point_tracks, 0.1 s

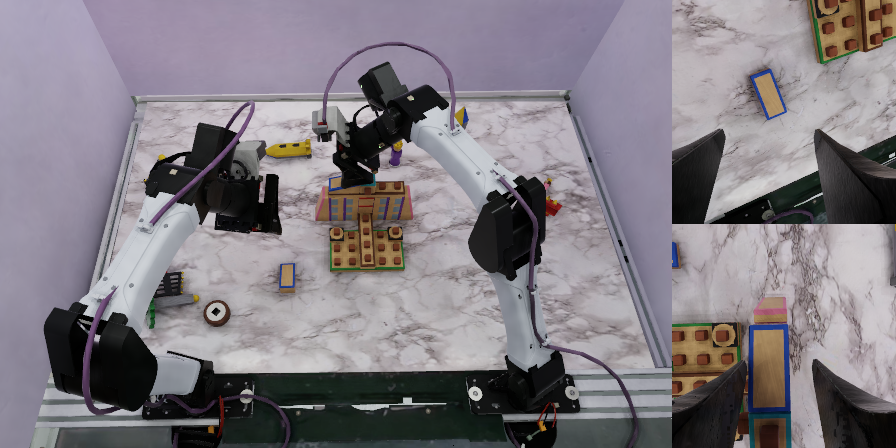R 15 -104 970, -70 36 62, -1 -87 49, 48. L -137 4 884, 38 9 92, 92 5 -38, 65. Camera 944, 0 -50 -87
0: (388.8, 145.6, 0.895)
1: (343.8, 186.9, 0.953)
2: (343.1, 159.4, 0.987)
10: (223.6, 219.4, 0.773)
11: (282.3, 227.2, 0.868)
12: (242.6, 224.7, 0.900)

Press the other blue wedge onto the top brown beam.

0: (400.6, 133.9, 0.856)
1: (352.4, 176.7, 0.916)
2: (352.5, 147.7, 0.949)
10: (239.0, 220.0, 0.782)
11: (289.1, 236.3, 0.883)
12: (246.6, 238.2, 0.904)
